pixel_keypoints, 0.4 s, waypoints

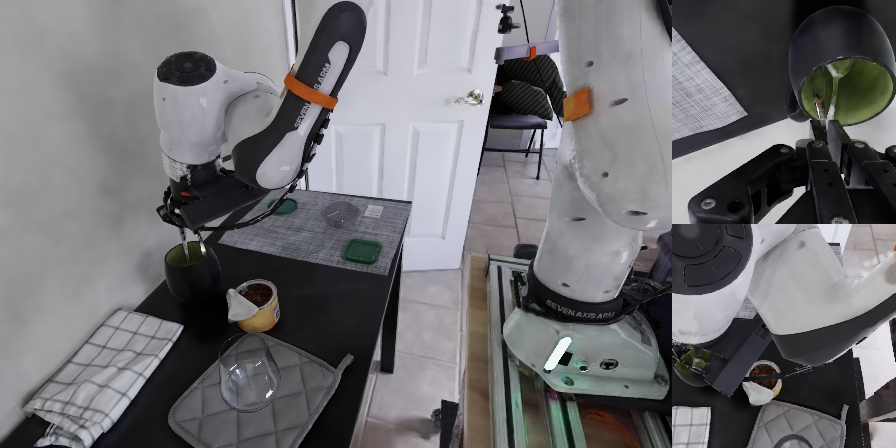R -271 3 735, -26 57 78, -74 41 -54, 7. Camera 559, -4 -84 -54

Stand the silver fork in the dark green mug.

R359469537366522528356529533
